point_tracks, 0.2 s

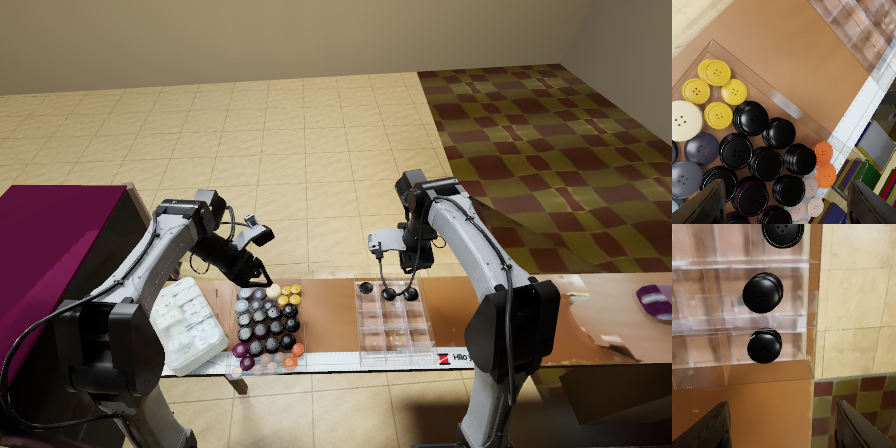R 168 88 777, -4 57 82, -3 -82 57, 48. L -169 120 741, 58 53 62, 60 24 -76, 55. Camera 815, 1 -65 -76
0: (419.4, 233.5, 0.678)
1: (409.1, 274.3, 0.757)
2: (404.8, 248.6, 0.796)
10: (218.6, 251.8, 0.666)
11: (268.6, 283.4, 0.712)
12: (254.3, 271.2, 0.769)

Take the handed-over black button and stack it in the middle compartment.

done
